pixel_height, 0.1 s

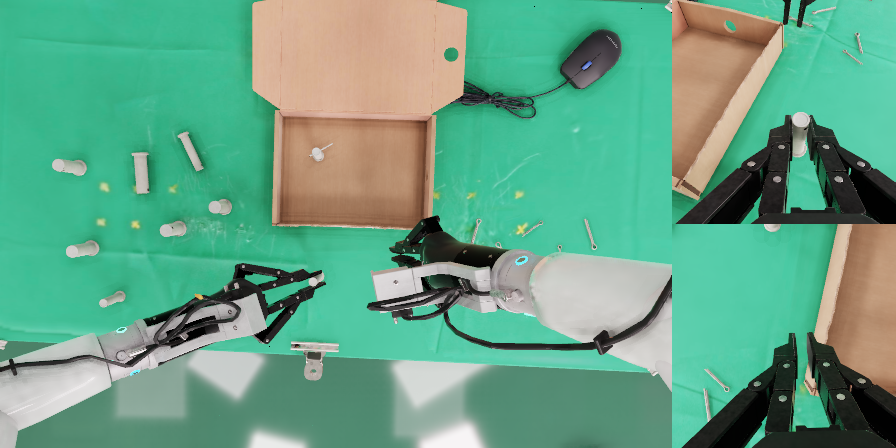R 78 777 -74, -38 92 2, -20 -11 97, 10. L -43 799 -115, 82 52 25, 30 -2 -95, 13. Camera 871, -1 100 -4, 100 1 0

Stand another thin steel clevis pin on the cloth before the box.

R422284097500462482499 L343270068502511505487
